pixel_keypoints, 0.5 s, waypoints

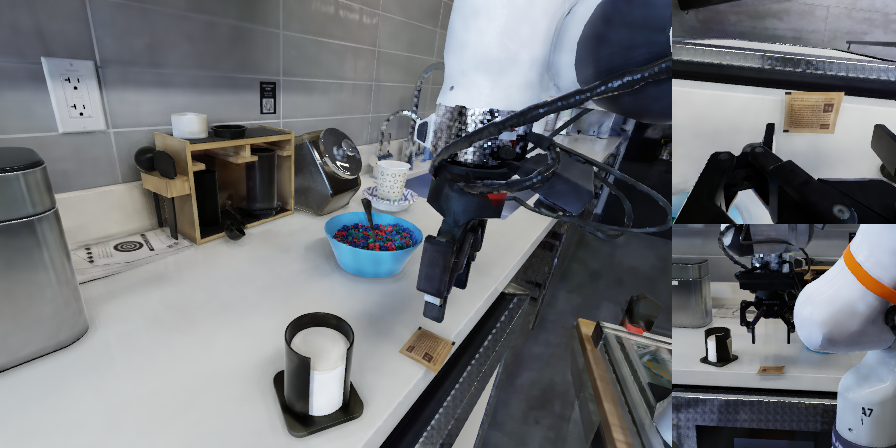R 129 90 406, -5 92 38, -58 29 -76, 80. Camera 311, 6 -92 -39

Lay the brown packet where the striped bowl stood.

R619501530615608529581670529
